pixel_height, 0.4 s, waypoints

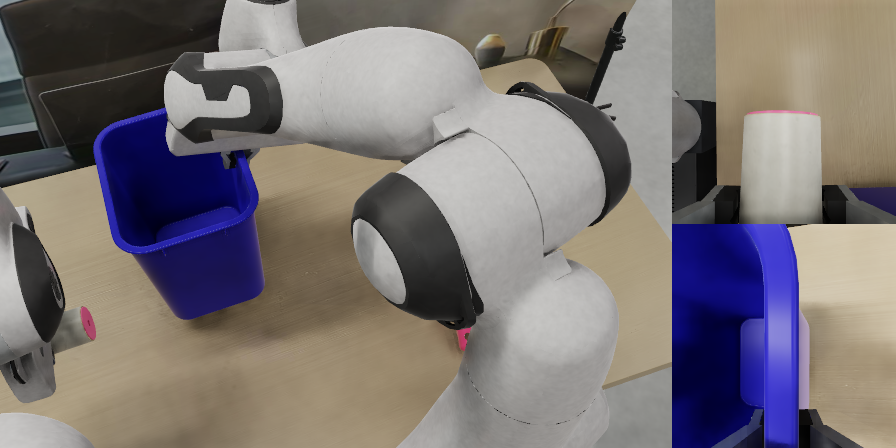R -143 839 692, -21 97 -9, 92 23 32, 6. L -337 787 389, 0 100 -1, -31 0 95, 42. Camera 1098, 0 82 57, 100 0 0

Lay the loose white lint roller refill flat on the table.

R157184264502502500494 L044336312500501500458
